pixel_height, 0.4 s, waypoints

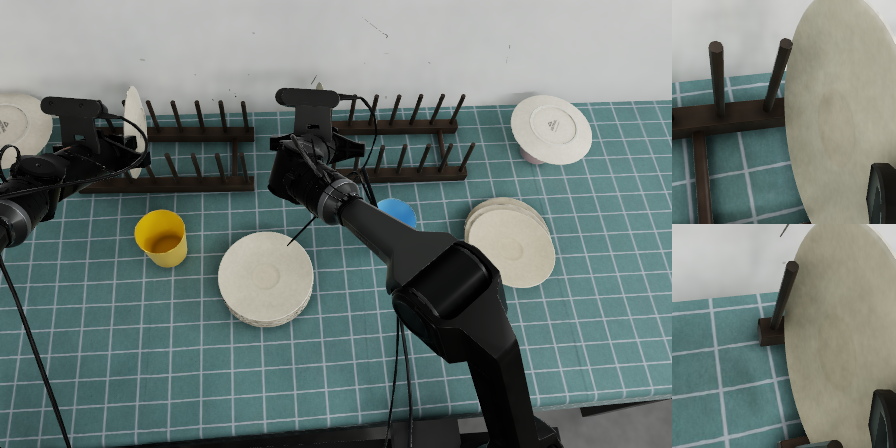R 49 769 518, 21 68 70, 98 -16 -13, 5. L -264 772 490, 25 64 73, 97 -19 -17, 5. Camera 910, 8 90 42, 100 -9 0

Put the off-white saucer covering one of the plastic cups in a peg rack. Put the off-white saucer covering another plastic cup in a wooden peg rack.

R326138134500500500495 L129146130498500502495
